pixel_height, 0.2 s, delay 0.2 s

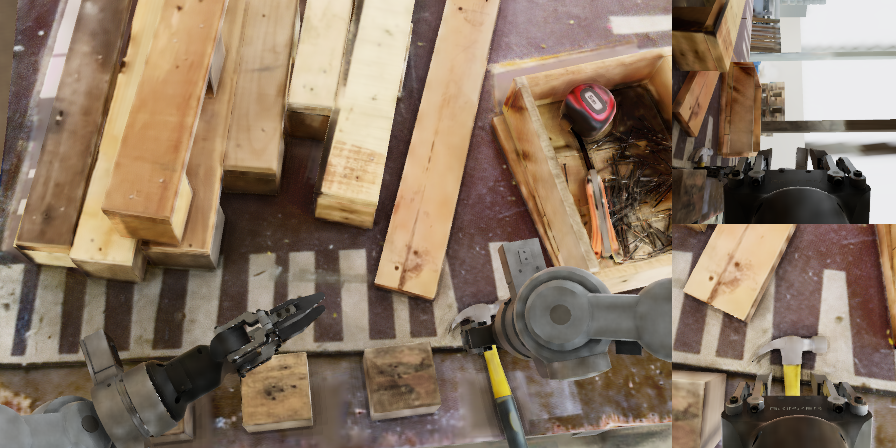R 203 963 241, -4 98 17, 98 1 19, 46. L -23 763 228, 86 0 51, 0 -100 0, 47. Camera 979, 0 92 39, 100 0 0

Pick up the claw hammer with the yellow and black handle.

R486338012500501499454 L315305216500500500499
